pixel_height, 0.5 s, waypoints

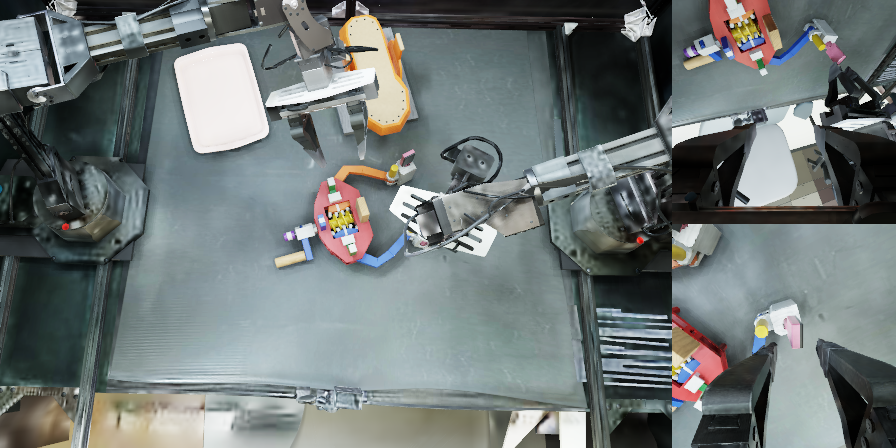R 167 816 229, 14 96 23, 88 -1 -48, 30. L 13 698 303, 30 77 -56, 95 -31 8, 49. Camera 937, 1 96 28, 100 -1 0

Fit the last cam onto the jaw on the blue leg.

R435229120500500500500 L360169187479483518501
